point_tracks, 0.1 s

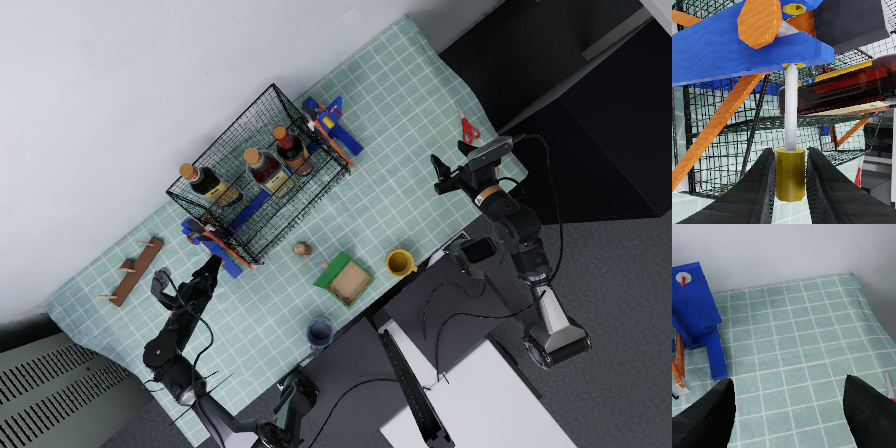R 242 -151 801, -37 -70 61, 89 -45 2, 59. L -276 89 844, 25 -74 62, 43 -49 -76, 15. Camera 1085, 0 -4 -100
0: (482.5, 189.6, 0.728)
1: (432.2, 161.8, 0.800)
2: (464.9, 145.3, 0.802)
10: (187.8, 310.3, 0.769)
11: (215.6, 260.1, 0.831)
12: (212.7, 266.4, 0.857)

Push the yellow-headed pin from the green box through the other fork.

0: (482.5, 189.6, 0.728)
1: (432.0, 161.9, 0.800)
2: (465.1, 145.2, 0.802)
10: (187.7, 308.6, 0.769)
11: (215.0, 258.6, 0.831)
12: (212.5, 264.4, 0.855)
